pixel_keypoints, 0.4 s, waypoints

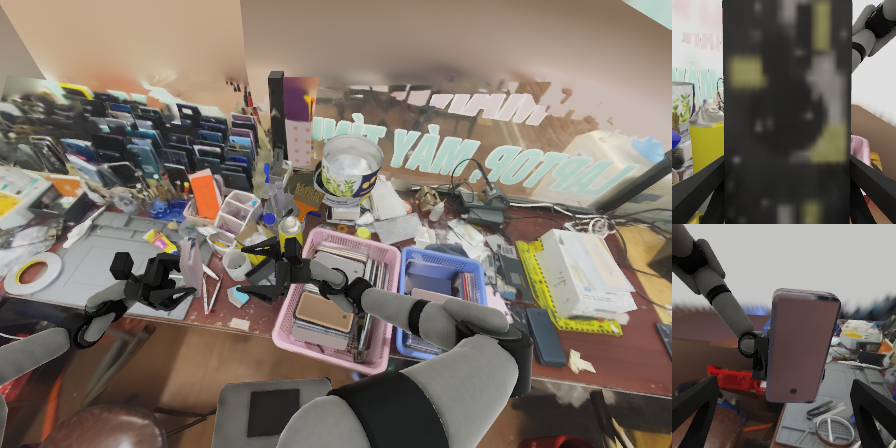R -189 93 565, -96 -8 -25, -8 -83 54, 84. L -313 112 596, 97 -23 -4, 16 78 -60, 67. Camera 814, 8 -55 -83

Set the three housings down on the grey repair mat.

R482568502423602500427529507 L278600478339592548338556535
